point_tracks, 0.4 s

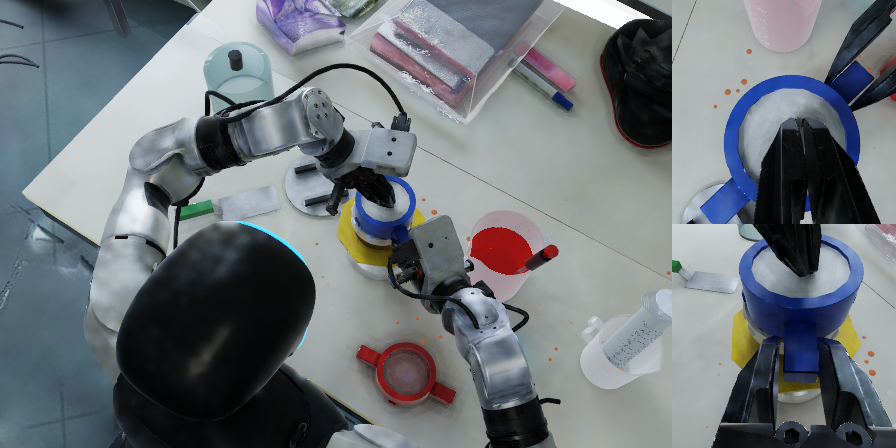R 88 21 885, -40 -54 74, 90 -40 20, 18. L 66 -31 882, 59 52 62, -30 85 -42, 0. Camera 927, 0 -45 -89
0: (454.8, 298.3, 0.796)
1: (391.9, 246.3, 0.881)
2: (418.0, 234.3, 0.888)
10: (332.1, 144.0, 0.807)
11: (386.2, 206.2, 0.877)
12: (390.4, 193.0, 0.886)

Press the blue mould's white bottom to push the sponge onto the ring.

0: (454.9, 295.6, 0.789)
1: (397.0, 240.6, 0.876)
2: (410.8, 234.2, 0.880)
10: (332.6, 146.7, 0.810)
11: (386.1, 208.7, 0.881)
12: (390.4, 195.5, 0.889)
